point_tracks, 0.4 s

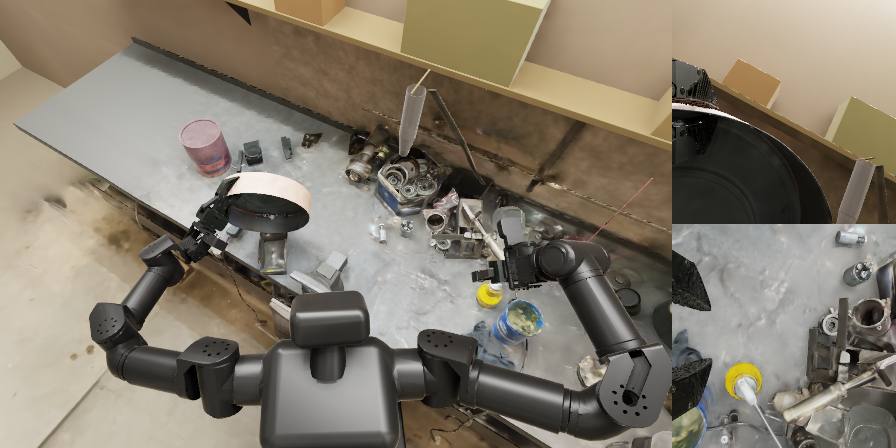R 431 154 1069, 1 25 97, 100 -5 0, 46. L -303 -137 1156, 53 -84 9, 57 43 70, 6. Camera 1287, -3 -53 -85
0: (504.5, 272.7, 0.953)
1: (475.2, 278.3, 1.069)
2: (498.2, 277.3, 1.069)
10: (216.1, 212.3, 1.146)
11: (241.0, 181.8, 1.165)
12: (234.6, 177.4, 1.147)

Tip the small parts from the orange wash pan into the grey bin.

0: (504.5, 272.7, 0.953)
1: (475.1, 278.3, 1.069)
2: (498.5, 277.2, 1.069)
10: (214.8, 224.2, 1.141)
11: (237.6, 191.9, 1.145)
12: (232.5, 189.3, 1.130)
